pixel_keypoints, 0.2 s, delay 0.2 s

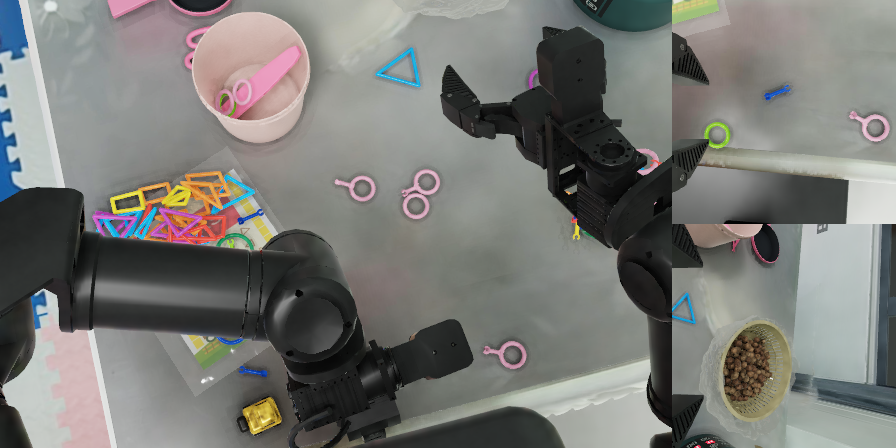R 167 -189 945, -32 -61 72, 92 -38 9, 108. L 25 195 1007, 0 19 98, 33 93 -18, 51. Camera 1110, 0 -21 -98

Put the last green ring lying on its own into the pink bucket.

L531791540537836534518744536
